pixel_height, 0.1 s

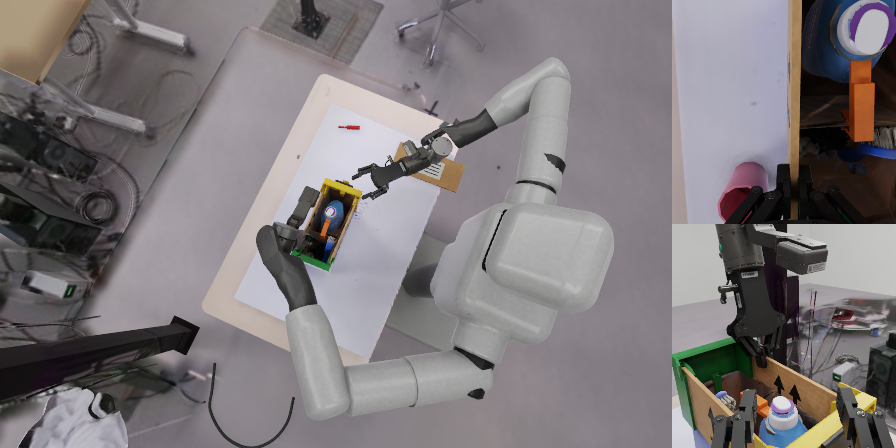R 73 971 294, -89 -9 -44, -44 0 90, 56. L -93 1041 169, 11 97 23, 92 -1 -40, 5. Camera 1240, 0 98 19, 100 0 0

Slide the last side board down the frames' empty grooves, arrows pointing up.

R361186269 L304234199500500500511
